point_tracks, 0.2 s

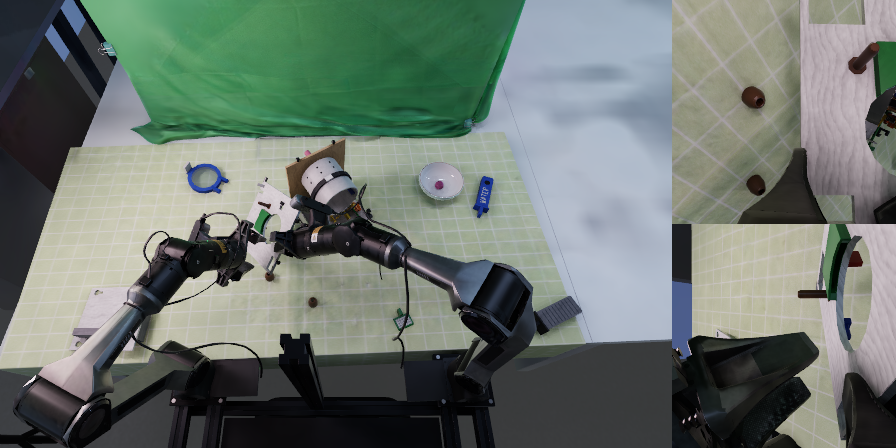R -120 51 846, -69 14 71, 72 25 65, 6. L -182 61 850, 35 3 93, 42 -90 -13, 60. Camera 934, 0 -49 -87
0: (317.4, 241.1, 0.761)
1: (276.5, 245.8, 0.837)
2: (286.1, 248.3, 0.854)
10: (218.4, 254.1, 0.738)
11: (260.4, 235.4, 0.845)
12: (246.2, 267.8, 0.855)

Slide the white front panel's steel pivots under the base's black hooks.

0: (317.4, 241.1, 0.761)
1: (277.7, 246.1, 0.839)
2: (285.0, 248.1, 0.852)
10: (217.9, 254.1, 0.737)
11: (259.3, 235.9, 0.845)
12: (245.1, 268.1, 0.855)
